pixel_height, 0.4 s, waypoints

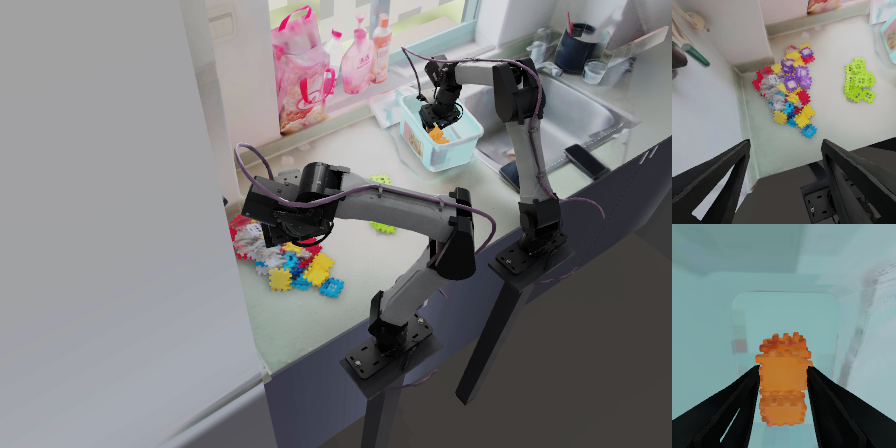R 305 1041 1271, -10 97 22, 91 1 40, 47. L -78 796 674, -19 79 58, 95 0 31, 72. Camera 1093, 1 76 65, 100 -1 0

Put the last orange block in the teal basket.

R433128053501501500456 L292225297500500500499
